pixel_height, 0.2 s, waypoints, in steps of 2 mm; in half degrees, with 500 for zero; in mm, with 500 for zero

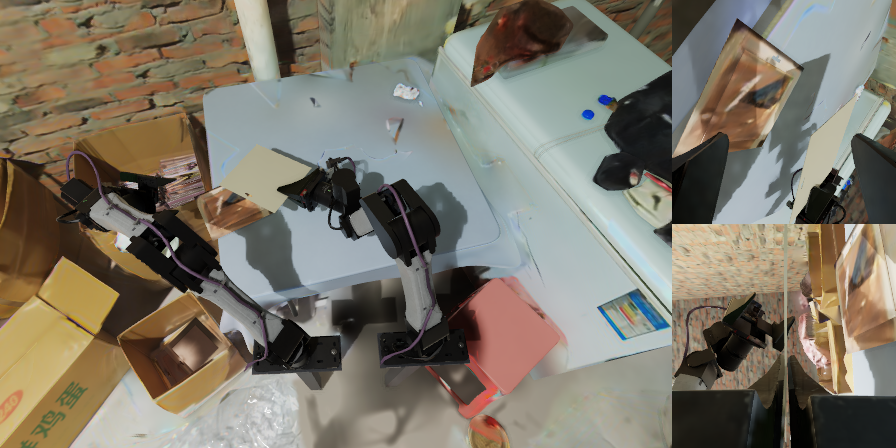R -152 825 553, -85 11 52, 9 99 -7, 2. L -447 821 532, 20 62 76, 13 -78 61, 85. Camera 1639, -2 88 48, 100 2 0

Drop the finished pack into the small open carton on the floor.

R289183410499499498498 L174205400499501500501
